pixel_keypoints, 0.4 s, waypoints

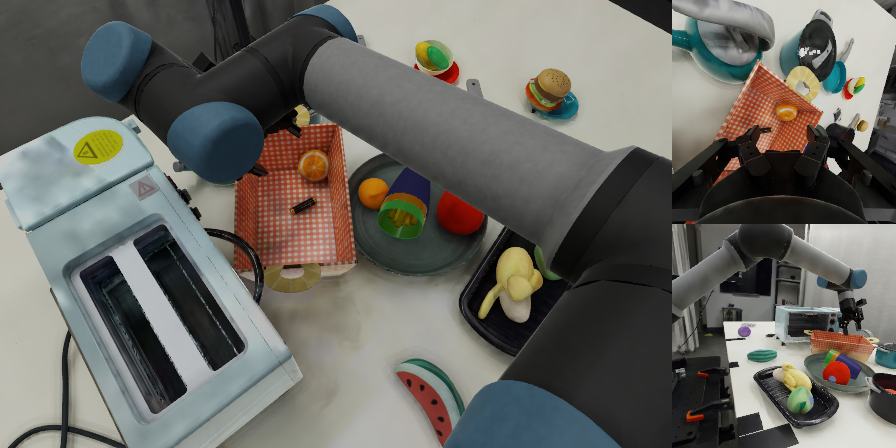R -92 -116 677, 43 15 89, 68 -70 -21, 73. Camera 677, 0 -46 -89

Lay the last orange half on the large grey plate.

R435382643456445620492384622
